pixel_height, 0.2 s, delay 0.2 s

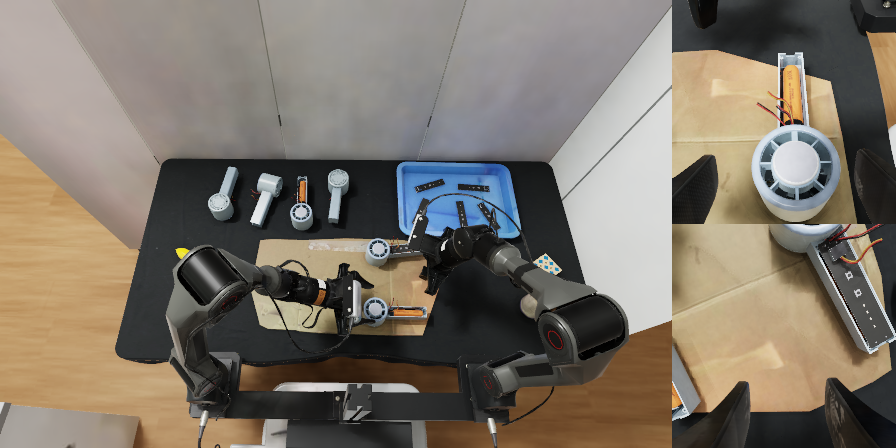R 219 915 356, -19 97 12, 37 -4 93, 40. L 77 931 272, 83 56 -2, -2 0 -100, 78. Camera 1013, 0 89 46, 100 0 0

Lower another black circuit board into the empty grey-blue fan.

R441251101500516499499 L371304084499502498499
